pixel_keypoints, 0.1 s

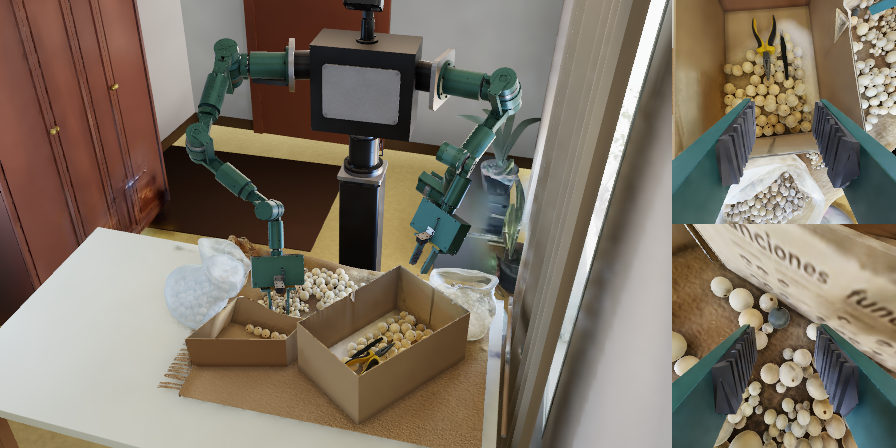R -165 254 1882, 4 100 5, -98 5 -18, 40. L 225 108 1740, -40 87 29, -55 -48 69, 40. Camera 1335, 0 -83 -56

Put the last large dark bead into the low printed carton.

R442571499453631498435633499 L603503501575551503591571500
